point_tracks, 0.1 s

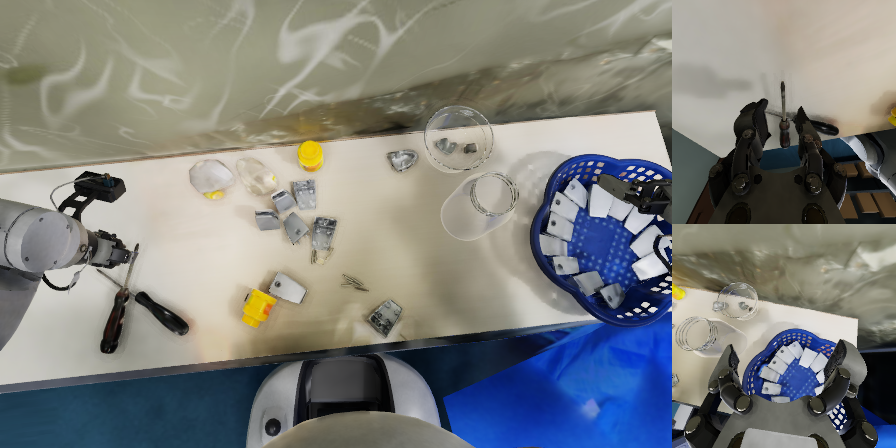R 447 -89 603, -23 -63 74, 96 -29 5, 121. L -385 54 726, 1 17 99, 98 21 -5, 35. Camera 797, 0 -22 -97
0: (710.9, 213.7, 0.514)
1: (593.3, 177.5, 0.599)
2: (680.1, 151.1, 0.607)
10: (77.9, 246.3, 0.608)
11: (135.3, 257.3, 0.725)
12: (106.1, 250.8, 0.728)

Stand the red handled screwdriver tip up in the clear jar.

0: (710.8, 213.7, 0.514)
1: (593.3, 177.5, 0.599)
2: (680.1, 151.1, 0.607)
10: (81.7, 246.5, 0.617)
11: (136.2, 256.5, 0.735)
12: (110.4, 250.8, 0.737)
